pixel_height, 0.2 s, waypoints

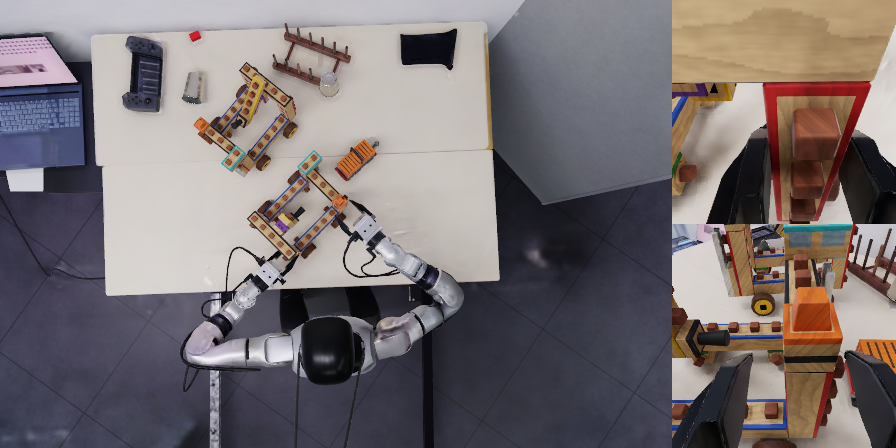R 26 1314 96, -69 28 67, 70 1 72, 53. L -124 1381 -18, 68 26 68, 71 0 -71, 31. Camera 1505, 0 100 5, 100 0 0

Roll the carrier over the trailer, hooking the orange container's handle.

R346210191501501501499 L291253124500500500469
